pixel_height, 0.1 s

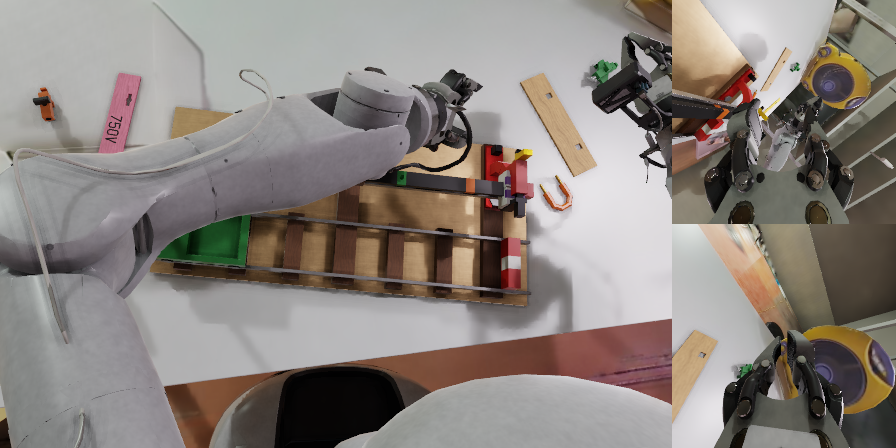R 535 665 461, -31 12 94, 42 -87 25, 8. L 276 682 343, 69 60 42, 16 -68 72, 55. Camera 868, 13 96 24, 99 -14 0

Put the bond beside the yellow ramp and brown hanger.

R630039185480522513506 L473106184500500500501
